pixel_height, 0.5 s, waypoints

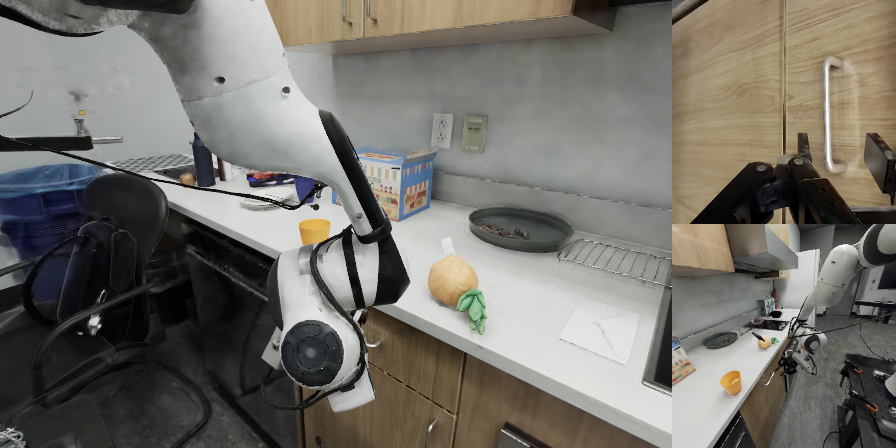R 24 476 588, 16 60 79, 45 -75 48, 41. Camera 599, -1 36 93, 100 1 0

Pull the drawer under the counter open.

R355339124501501499499
